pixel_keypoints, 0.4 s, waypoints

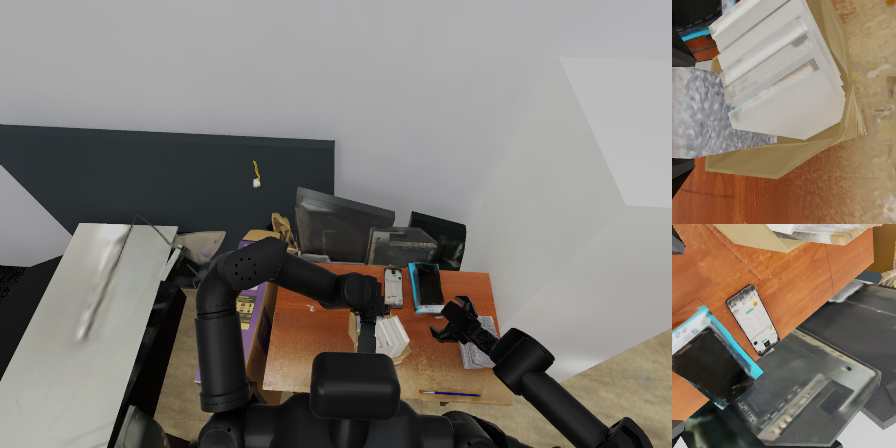R 317 262 1165, -34 -20 92, 66 -75 8, 106. L 101 253 1149, 10 31 94, -99 -5 12, 69. Camera 1310, 1 -57 -82

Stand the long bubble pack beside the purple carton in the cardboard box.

R631658500591657500620605500 L533624522526631517542633521
